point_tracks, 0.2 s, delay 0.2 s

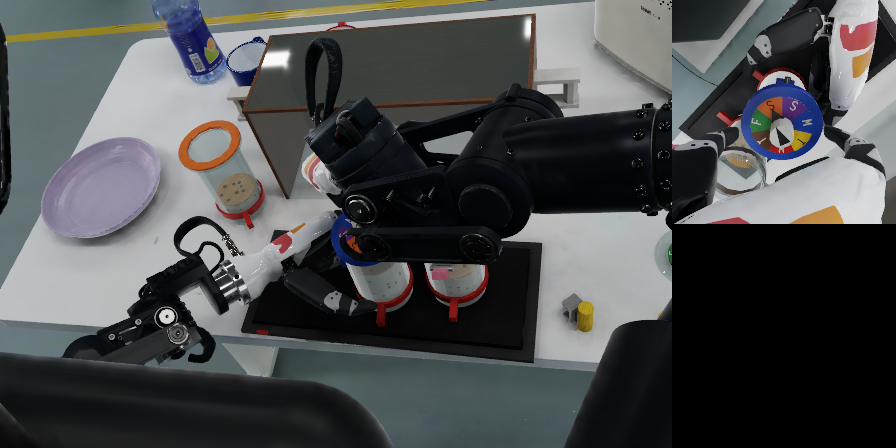R 23 -3 717, 27 56 78, -53 -59 61, 72, tips -9 85 204, -9 179 212, -16 119 145, -37 124 145, -55 128 144. L 43 51 783, 92 37 -12, 38 -80 47, 88, tips -16 92 184, -16 204 187, 1 134 131, 21 141 129, 39 150 128. Camera 715, -25 -58 -77
0: (326.0, 147.3, 0.623)
1: (382.2, 247.6, 0.689)
2: (334.6, 196.5, 0.745)
3: (-0.009, 0.085, 0.204)
4: (-0.009, 0.179, 0.212)
5: (-0.016, 0.119, 0.145)
6: (-0.037, 0.124, 0.145)
7: (-0.055, 0.128, 0.144)
10: (278.3, 229.6, 0.797)
11: (388.6, 230.3, 0.809)
12: (355.8, 307.6, 0.758)
13: (-0.016, 0.092, 0.184)
14: (-0.016, 0.204, 0.187)
15: (0.001, 0.134, 0.131)
16: (0.021, 0.141, 0.129)
17: (0.039, 0.150, 0.128)

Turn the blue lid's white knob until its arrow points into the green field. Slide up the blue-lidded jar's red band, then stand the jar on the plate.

0: (312.1, 146.0, 0.611)
1: (369.8, 230.2, 0.689)
2: (335.5, 201.5, 0.723)
3: (-0.009, 0.101, 0.205)
4: (-0.009, 0.163, 0.210)
10: (296.9, 210.0, 0.800)
11: (400.4, 238.8, 0.828)
12: (346.5, 311.7, 0.787)
